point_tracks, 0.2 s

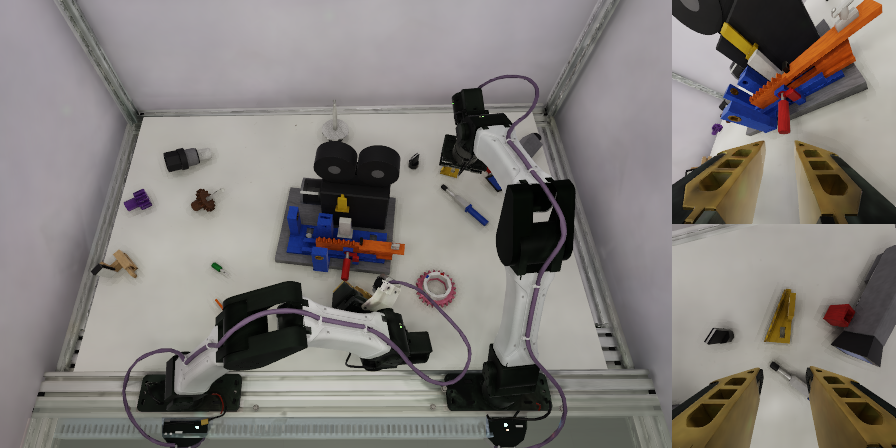R 293 -147 1079, 13 11 99, 97 21 -15, 41. L 29 136 958, -24 -56 79, 73 43 53, 28. Camera 966, -2 -49 -87
0: (468.1, 148.3, 0.961)
1: (447.2, 159.5, 1.084)
2: (473.3, 164.4, 1.075)
10: (366.6, 331.9, 0.863)
11: (357.9, 293.0, 0.971)
12: (341.5, 284.7, 0.945)

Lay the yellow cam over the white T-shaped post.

0: (468.7, 141.0, 0.972)
1: (449.7, 147.9, 1.096)
2: (475.7, 154.0, 1.085)
